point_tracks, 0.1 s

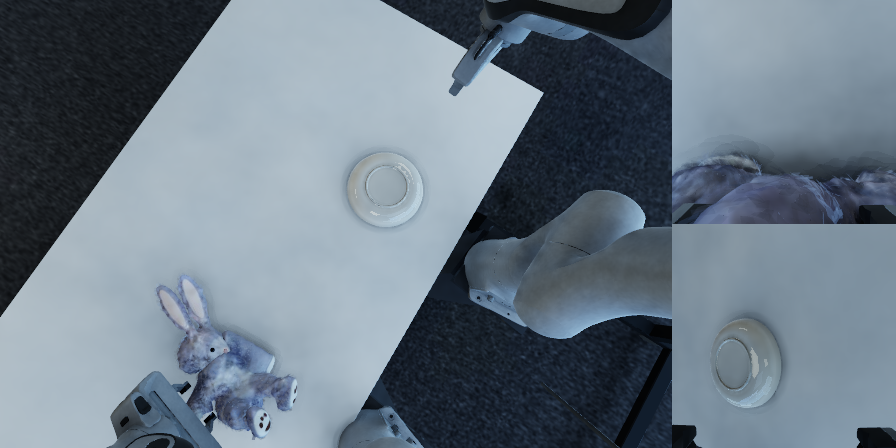R 249 -280 766, -33 53 78, 53 -58 62, 76. L -277 358 784, 25 -9 96, -68 -73 11, 66. Camera 918, 1 -14 -99
0: (504.7, 22.7, 0.673)
1: (455.4, 89.2, 0.736)
2: (471.4, 71.8, 0.796)
10: (155.3, 441.2, 0.668)
11: (183.4, 386.9, 0.789)
12: (211.0, 420.5, 0.779)

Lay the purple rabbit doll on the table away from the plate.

0: (504.6, 22.6, 0.673)
1: (455.3, 89.2, 0.736)
2: (471.4, 71.6, 0.796)
10: (154.1, 442.5, 0.665)
11: (182.3, 387.6, 0.785)
12: (210.4, 421.8, 0.776)
